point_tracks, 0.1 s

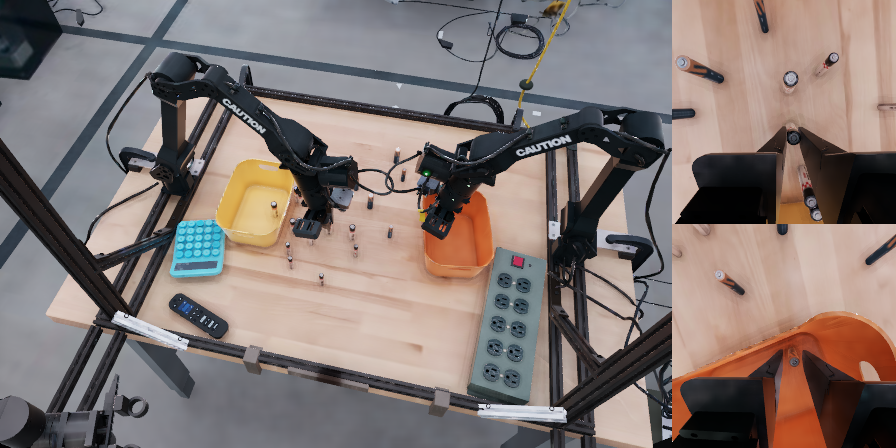R 228 -15 1156, -21 45 87, 47 -73 49, 22. L -18 -3 1147, 26 60 75, -33 79 -52, 13. Camera 993, 0 -56 -83
0: (458.3, 190.9, 1.052)
1: (432.7, 224.2, 1.146)
2: (439.6, 210.8, 1.167)
10: (312.6, 188.0, 1.057)
11: (325.7, 228.6, 1.139)
12: (330.7, 217.1, 1.156)

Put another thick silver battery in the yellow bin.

0: (461.2, 184.7, 1.034)
1: (434.3, 219.6, 1.127)
2: (441.8, 204.9, 1.150)
10: (310.2, 181.8, 1.040)
11: (324.7, 221.1, 1.125)
12: (327.7, 214.1, 1.135)
